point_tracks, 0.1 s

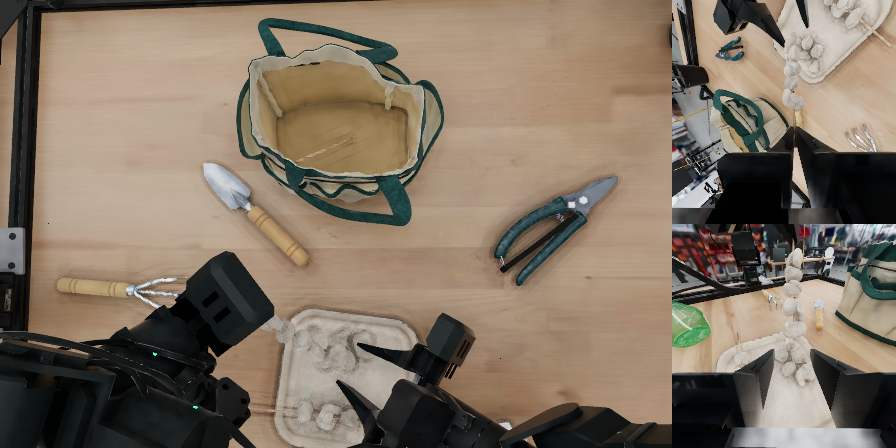R 22 151 634, -76 -39 52, 49 -87 7, 40. L -98 74 556, 44 -27 86, -66 54 51, 1. Camera 706, -8 -12 -99
0: (456.1, 433.1, 0.572)
1: (343.1, 393.5, 0.632)
2: (371.1, 342.9, 0.636)
10: (135.5, 367.4, 0.453)
11: (222.9, 310.4, 0.561)
12: (236.4, 299.3, 0.550)

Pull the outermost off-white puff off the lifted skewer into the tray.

0: (445.0, 427.8, 0.560)
1: (331.4, 386.8, 0.621)
2: (361.0, 334.6, 0.624)
10: (135.1, 367.3, 0.453)
11: (223.1, 309.9, 0.561)
12: (235.6, 299.6, 0.550)
